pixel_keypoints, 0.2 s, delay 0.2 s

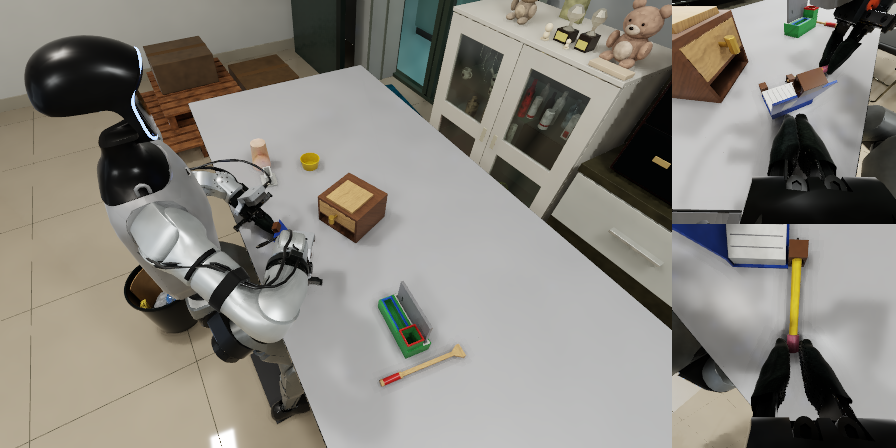R -79 132 832, 4 38 92, 99 10 -8, 11. L -152 15 908, 76 65 -1, -54 63 -56, 0. Camera 719, 0 -67 -74

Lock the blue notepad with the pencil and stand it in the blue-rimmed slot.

R458564498461586498471587499 L416459487451510486456502487
